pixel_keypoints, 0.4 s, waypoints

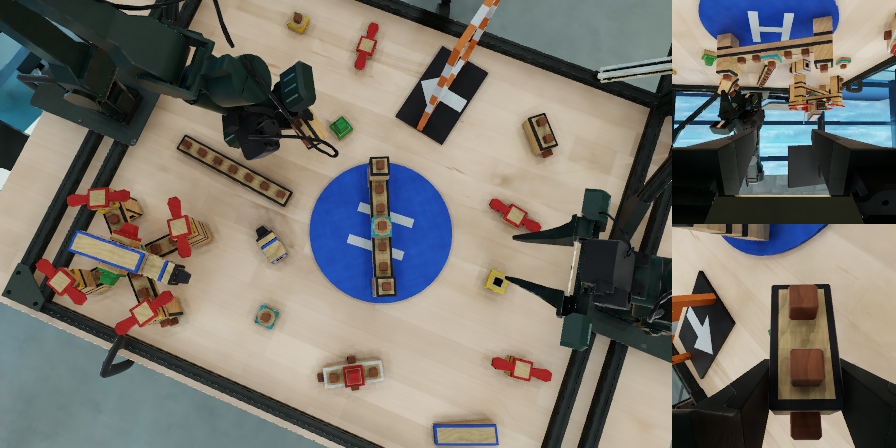R -59 -172 717, 66 8 75, -74 25 63, 31. L 234 45 561, -85 -13 51, -24 96 -15, 49. Camera 766, -1 -15 -99

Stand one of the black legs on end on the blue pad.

R411367468480396475465387467 L792580500677589500686516499
